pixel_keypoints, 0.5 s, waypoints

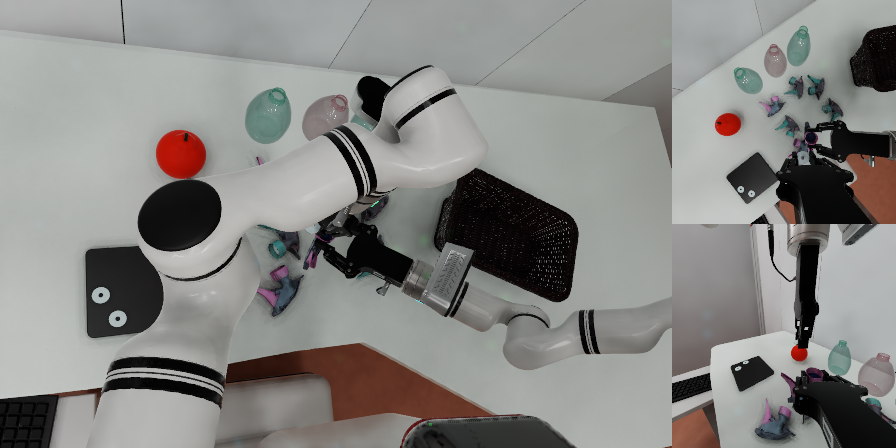R -11 18 774, -88 -43 19, 47 -80 38, 31. L -31 -2 702, -33 26 91, 82 55 15, 25. Camera 861, 34 -26 -91

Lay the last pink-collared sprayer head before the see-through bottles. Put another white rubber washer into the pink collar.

R547566501475521498481506483 L518461508498511506476487507
